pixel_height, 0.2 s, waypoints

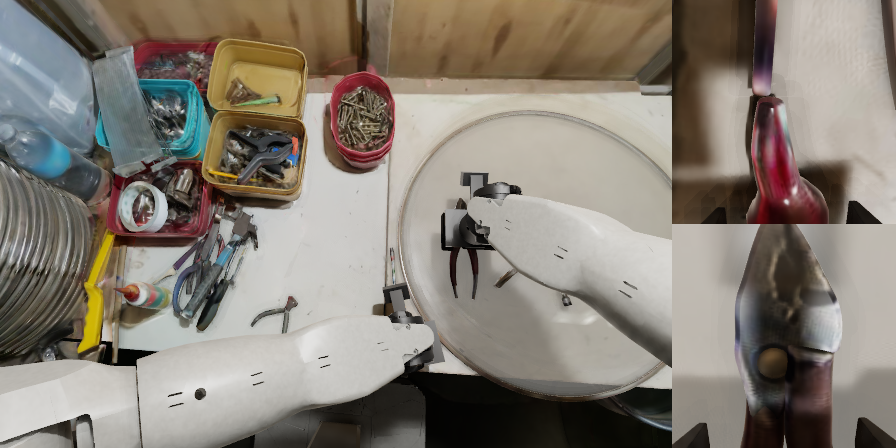R 197 745 193, 1 100 9, 100 -1 -5, 58. L 85 758 -12, 14 99 -6, 97 -13 19, 47. Base. Camera 777, -6 96 29, 100 7 0

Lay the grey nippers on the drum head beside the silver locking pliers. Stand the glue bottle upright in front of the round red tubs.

R460230090501501500496 L414354083501499499531 B500500500
